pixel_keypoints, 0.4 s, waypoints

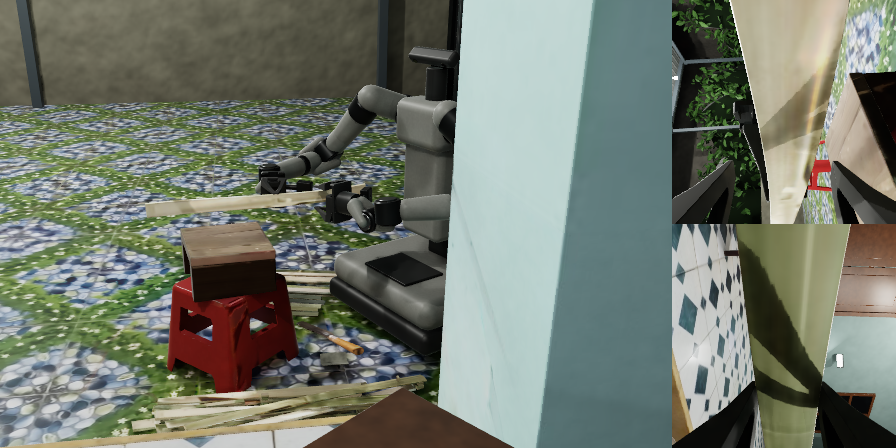R -158 -64 1752, 16 35 -92, 3 -94 -35, 34. L -46 -71 1756, -71 -17 68, 2 96 27, 56. Camera 1032, 0 -94 -34

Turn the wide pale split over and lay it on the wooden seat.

R437443500440469497440458503 L518471498485485500484439498
